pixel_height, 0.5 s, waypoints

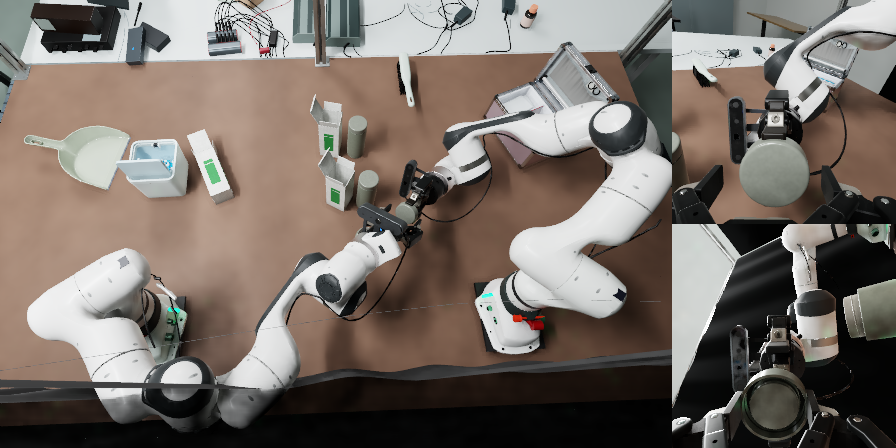R 201 998 444, -59 -42 -69, -10 89 -45, 61. L 196 999 440, 59 42 69, 80 -19 -57, 90. Camera 1226, 1 93 38, 100 -1 0

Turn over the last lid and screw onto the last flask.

R407212229500500500459 L406214230500500500460
